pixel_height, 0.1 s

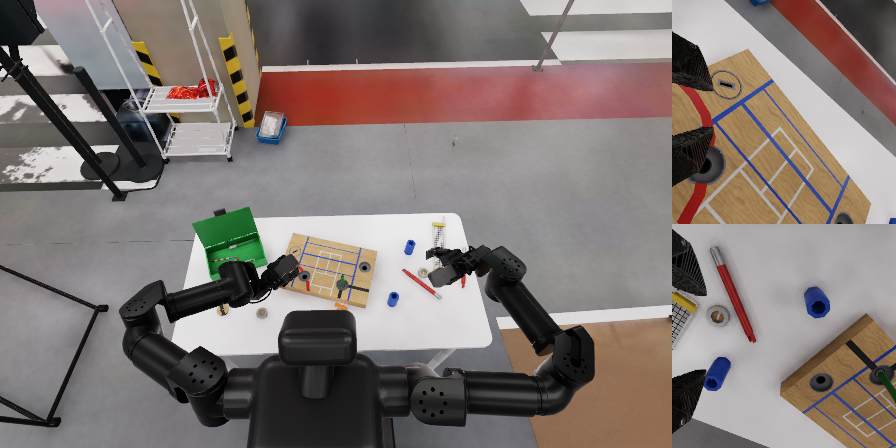R 333 1121 544, -25 91 34, -46 -42 78, 69. L -174 1211 606, 30 67 68, 64 38 -67, 35. Camera 1327, 0 84 55, 100 1 0

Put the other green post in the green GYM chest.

R432268206500500500501 L300269113501504487501
